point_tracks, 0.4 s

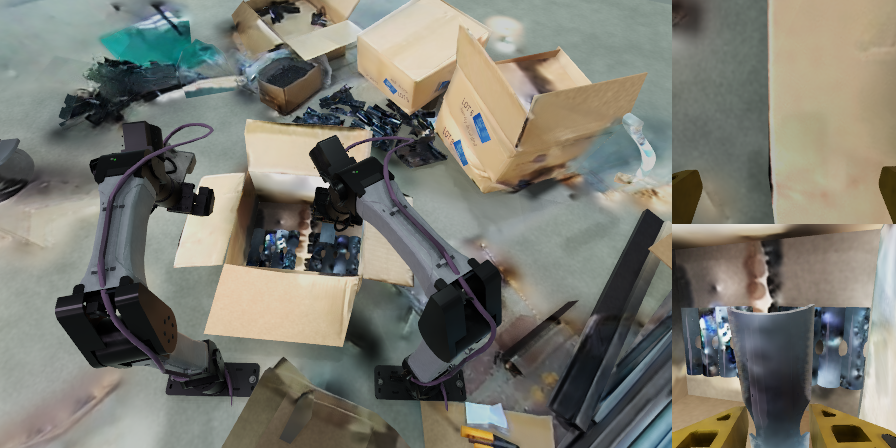R -11 -19 778, -20 20 96, 97 16 17, 31. L -345 -49 780, -10 14 98, 99 13 8, 93. Camera 869, 1 -51 -86
0: (343.1, 201.5, 0.663)
1: (319.9, 213.7, 0.774)
2: (342.2, 217.4, 0.783)
10: (161.0, 189.2, 0.662)
11: (208.0, 205.6, 0.785)
12: (156.3, 198.7, 0.776)

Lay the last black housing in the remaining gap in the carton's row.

0: (306.2, 211.9, 0.767)
1: (299.5, 234.7, 0.873)
2: (315.4, 236.6, 0.873)
10: (161.2, 189.7, 0.663)
11: (208.4, 206.4, 0.786)
12: (156.4, 199.3, 0.777)
